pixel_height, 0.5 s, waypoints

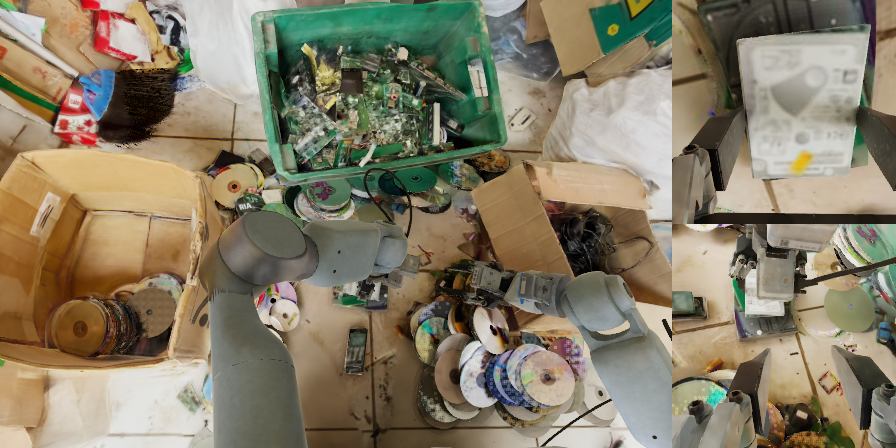R 322 905 250, -55 77 32, 22 -24 95, 41. L 165 1105 285, 0 100 0, -22 0 -98, 67. Camera 1158, 8 92 38, 100 -9 0

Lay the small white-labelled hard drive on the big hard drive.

R449279253500500500501 L363286037500500500465
